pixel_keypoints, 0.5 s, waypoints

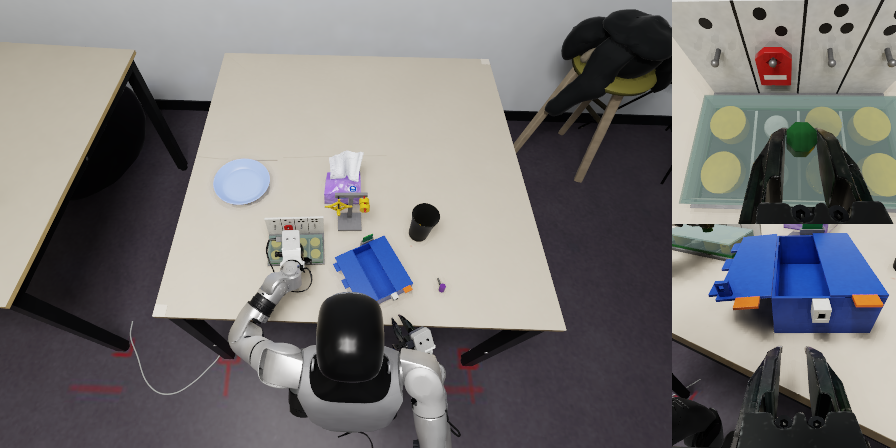R 167 261 1034, -40 -64 65, 91 -35 21, 17. L -123 65 1140, -4 -43 90, 100 -3 3, 20. Camera 1077, 1 -48 -87

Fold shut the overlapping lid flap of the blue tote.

R572696509544643508554636507 L457563499463532499456533500
